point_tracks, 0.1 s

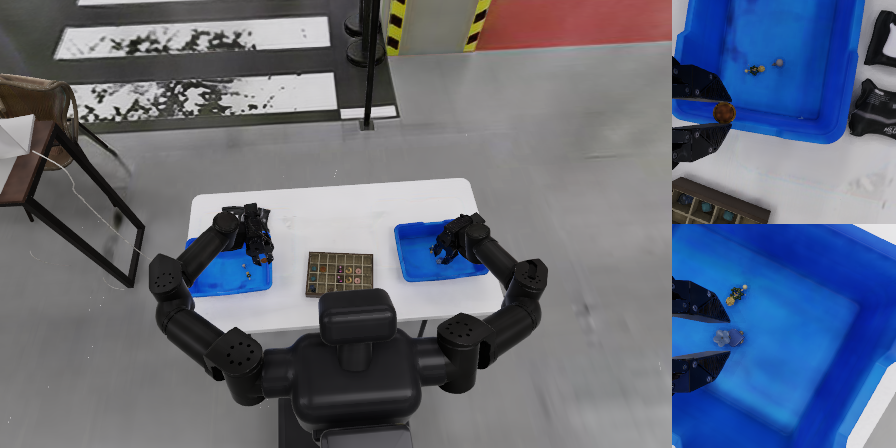R 401 127 1535, 1 48 88, 56 72 -40, 31. L -258 133 1444, -1 49 87, 97 -22 13, 23. Camera 1437, 0 -50 -87
0: (448.8, 243.4, 1.430)
1: (436.8, 252.3, 1.546)
2: (445.8, 262.4, 1.525)
10: (258.8, 246.1, 1.339)
11: (270.0, 259.7, 1.447)
12: (258.1, 262.5, 1.441)

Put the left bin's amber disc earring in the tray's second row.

0: (448.4, 245.0, 1.442)
1: (436.5, 253.7, 1.558)
2: (445.5, 263.8, 1.537)
10: (276.7, 249.2, 1.337)
11: (285.3, 263.3, 1.443)
12: (276.2, 264.9, 1.439)
